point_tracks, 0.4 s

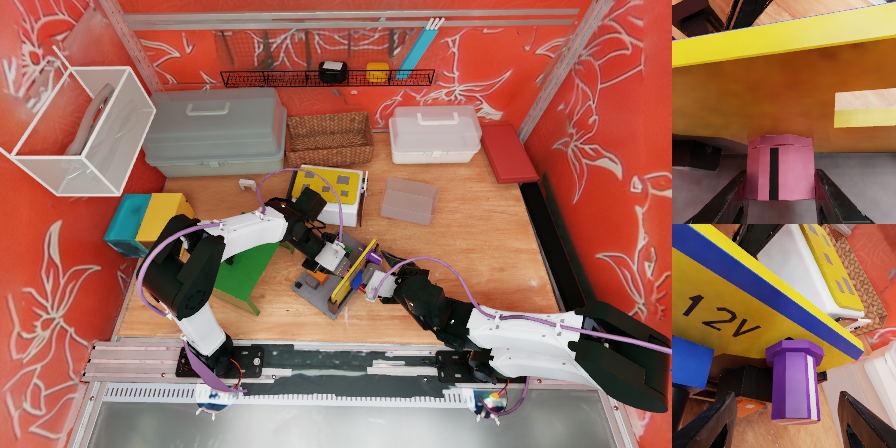R 107 95 809, -47 -51 72, 41 -85 -34, 54. L 18 114 835, 69 58 43, -54 81 -22, 33. Camera 845, -2 -51 -86
0: (411.4, 296.4, 0.722)
1: (373.4, 275.4, 0.821)
2: (387.2, 250.7, 0.796)
10: (308.2, 242.8, 0.784)
11: (337.5, 278.5, 0.829)
12: (348.9, 260.7, 0.841)

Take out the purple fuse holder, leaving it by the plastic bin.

0: (409.5, 294.2, 0.719)
1: (371.2, 273.3, 0.817)
2: (385.2, 248.5, 0.793)
10: (308.2, 242.7, 0.784)
11: (341.1, 272.8, 0.833)
12: (345.5, 266.1, 0.837)
